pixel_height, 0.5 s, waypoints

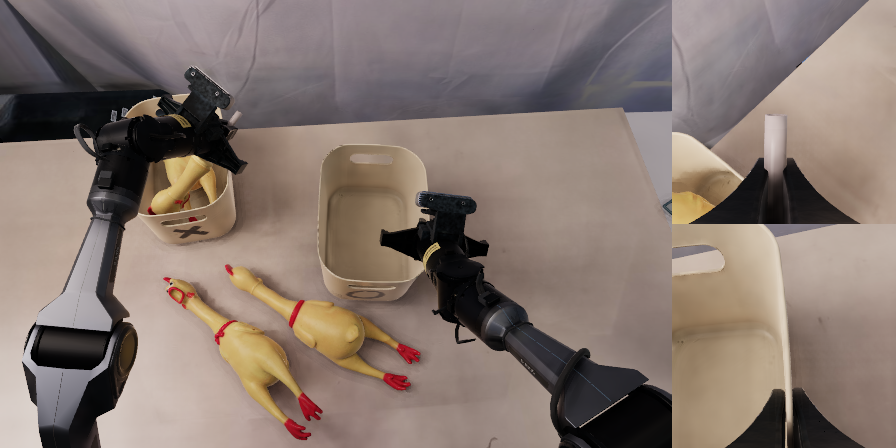R 147 768 374, -4 68 73, 99 12 -6, 3. L -177 691 510, 34 71 61, 75 19 -64, 7. Camera 905, 0 90 44, 100 0 0

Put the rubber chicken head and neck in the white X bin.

R426231124499500497532 L230141176499498500493
